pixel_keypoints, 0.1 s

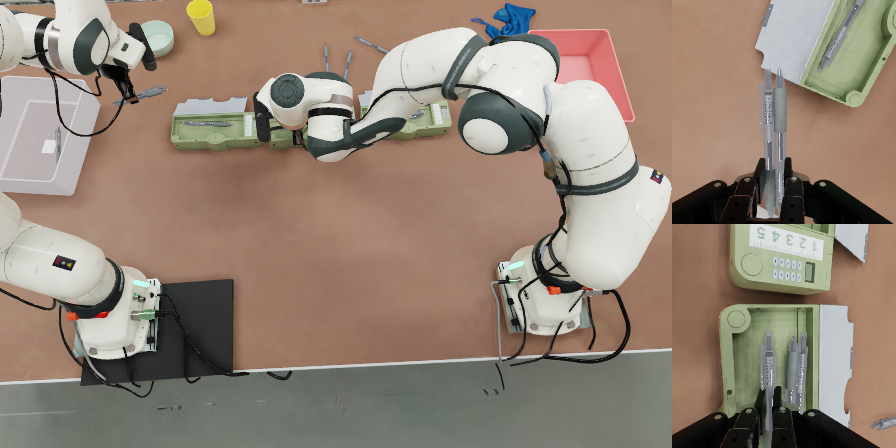R -110 -275 1229, -5 -3 100, -11 -99 -3, 10. L -539 -336 1152, -10 34 94, 43 86 -27, 20. Camera 1105, 0 -35 -94

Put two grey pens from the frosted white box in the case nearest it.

R459341500462360500461350500 L297270504312319505310311501
